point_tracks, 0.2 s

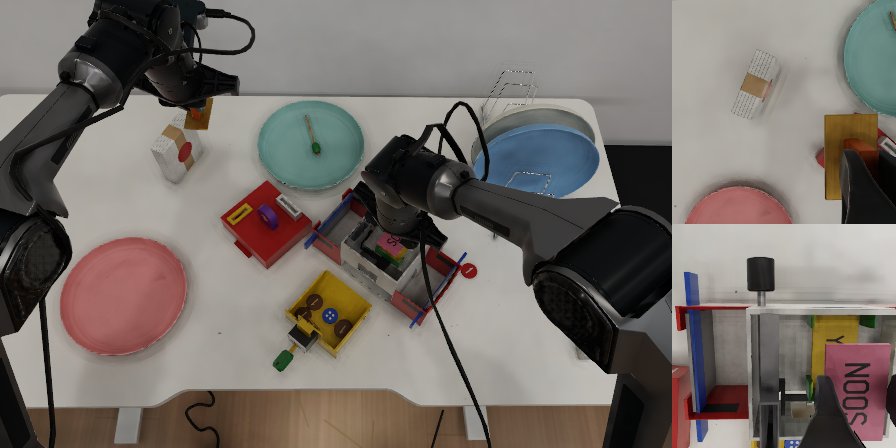R 94 10 793, 11 33 94, 79 55 -28, 35. L -197 -171 743, -1 14 99, 100 5 0, 10. Camera 854, 2 -44 -90
0: (399.2, 201.3, 0.680)
1: (384.2, 220.8, 0.801)
2: (414.5, 241.2, 0.785)
10: (168.3, 63.8, 0.624)
11: (205.2, 101.9, 0.743)
12: (183.8, 100.8, 0.743)

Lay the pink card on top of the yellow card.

0: (399.6, 205.3, 0.696)
1: (387.4, 224.7, 0.816)
2: (414.2, 242.9, 0.801)
10: (168.3, 63.9, 0.624)
11: (201.7, 101.8, 0.743)
12: (187.3, 101.1, 0.743)
